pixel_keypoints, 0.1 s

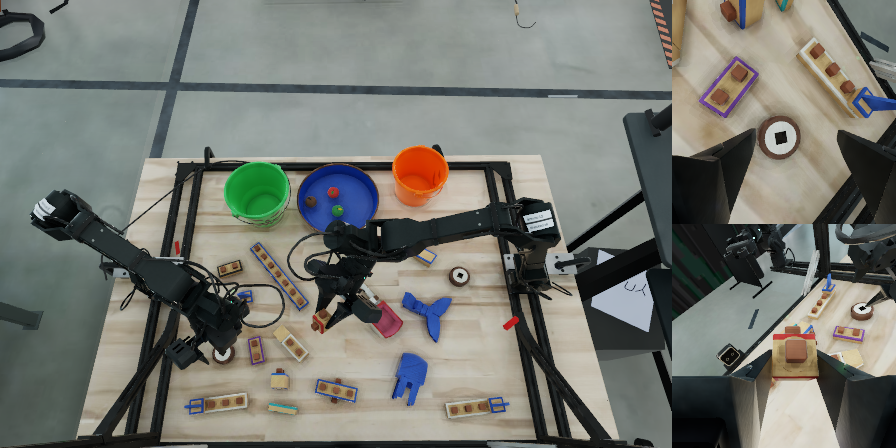R -24 197 823, -52 84 13, -65 -49 59, 31. L -271 289 913, 11 79 60, -63 52 -57, 66. Camera 1021, -2 -43 -90

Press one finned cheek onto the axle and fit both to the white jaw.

R519570496493650502483634491 L369640496373712494396670498
